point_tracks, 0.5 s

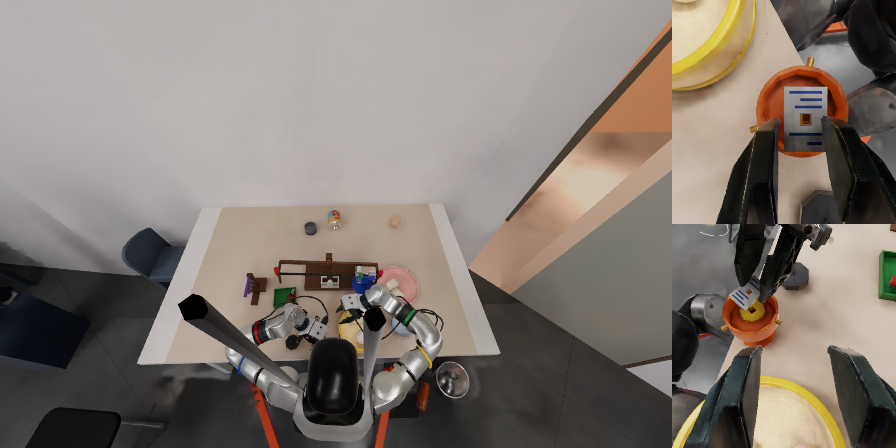R 15 330 904, -75 57 34, -30 -75 60, 38. L -63 417 907, 45 73 52, -44 69 -57, 23. Camera 1077, 0 -63 -78
0: (366.7, 300.9, 0.864)
1: (342.6, 324.5, 0.887)
2: (337.6, 308.8, 0.922)
10: (301.0, 322.9, 0.844)
11: (315.6, 346.1, 0.894)
12: (321.3, 334.7, 0.919)

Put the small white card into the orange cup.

0: (366.7, 300.9, 0.864)
1: (342.6, 324.5, 0.887)
2: (337.7, 309.0, 0.922)
10: (301.0, 323.5, 0.842)
11: (317.0, 343.9, 0.898)
12: (319.8, 338.6, 0.909)
